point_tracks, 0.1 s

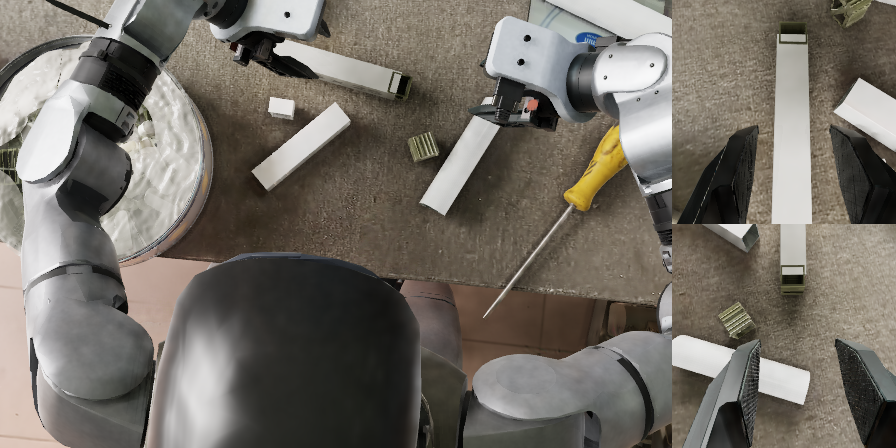R 139 -127 735, -62 -10 78, 27 -96 9, 41. L -18 -169 775, 67 25 70, -27 96 -8, 40. Camera 816, 0 -7 -100
0: (596.9, 84.7, 0.642)
1: (476.1, 120.0, 0.732)
2: (492.4, 58.4, 0.737)
10: (224.4, -0.8, 0.691)
11: (309.4, 82.3, 0.773)
12: (326.0, 25.5, 0.778)

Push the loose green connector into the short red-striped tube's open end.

0: (596.9, 84.7, 0.642)
1: (476.1, 120.2, 0.732)
2: (492.4, 58.2, 0.737)
10: (204.5, -18.1, 0.662)
11: (296.0, 71.0, 0.742)
12: (313.8, 10.8, 0.747)
